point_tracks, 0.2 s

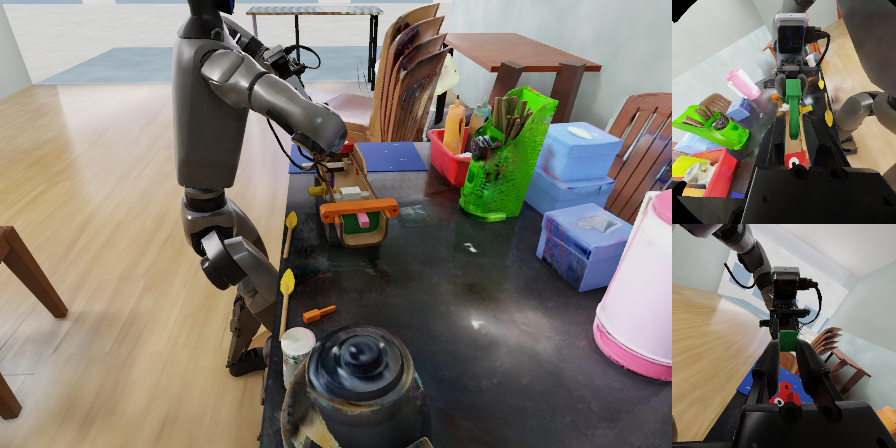R -87 -286 950, -28 -67 69, 86 -49 -12, 16. L -93 -304 991, 29 70 -65, -87 48 13, 18. Camera 519, 0 -84 -54
0: (310.1, 124.6, 0.867)
1: (290.7, 102.1, 0.952)
2: (304.3, 93.7, 0.948)
10: (285.8, 71.9, 1.069)
11: (289.9, 99.9, 0.994)
12: (303.7, 91.4, 0.988)

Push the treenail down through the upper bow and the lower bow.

0: (310.0, 124.5, 0.867)
1: (293.7, 100.2, 0.951)
2: (301.2, 95.5, 0.948)
10: (283.4, 66.8, 1.086)
11: (287.8, 93.7, 1.011)
12: (301.0, 85.5, 1.006)
